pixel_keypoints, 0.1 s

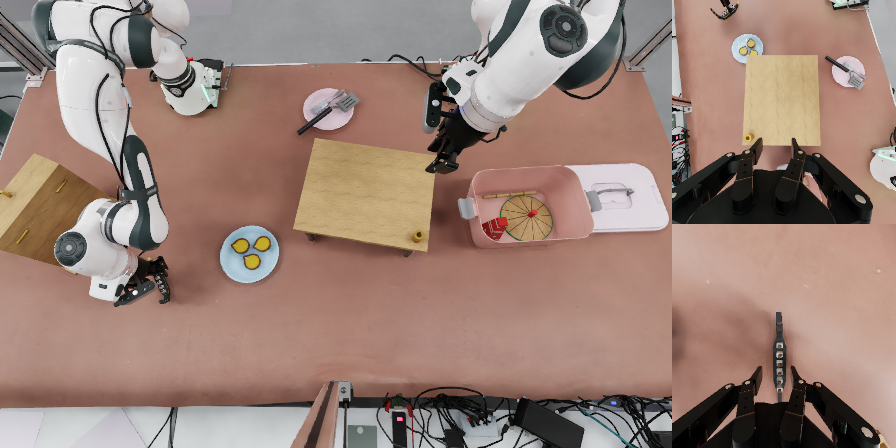R -544 162 1023, 1 32 95, -85 51 -16, 48. L 216 -146 754, -22 29 93, 18 -93 33, 50. Camera 1046, -2 -34 -94

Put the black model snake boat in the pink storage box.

R302574516333578512315594514 L626359500597385499594421501
